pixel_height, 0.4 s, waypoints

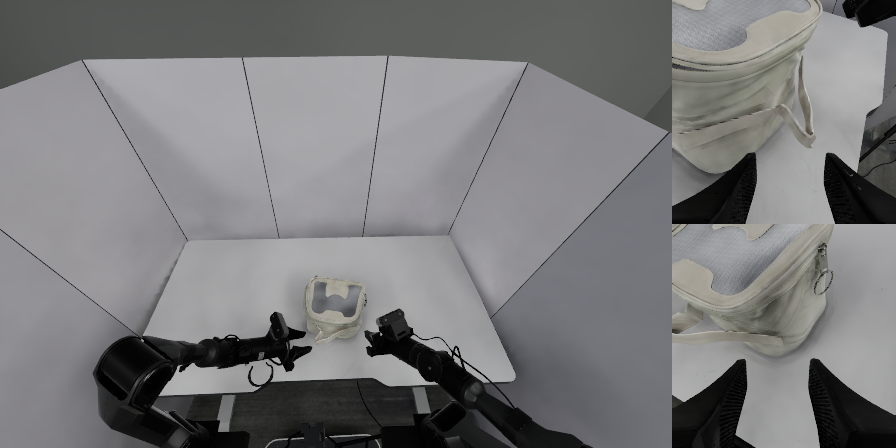R 121 759 314, -46 66 60, 87 19 46, 41. L -83 805 302, 81 50 31, 44 -16 -88, 46. Camera 904, 1 71 70, 100 -1 0

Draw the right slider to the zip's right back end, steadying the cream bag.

R382320146507457467502 L304341104500501498501
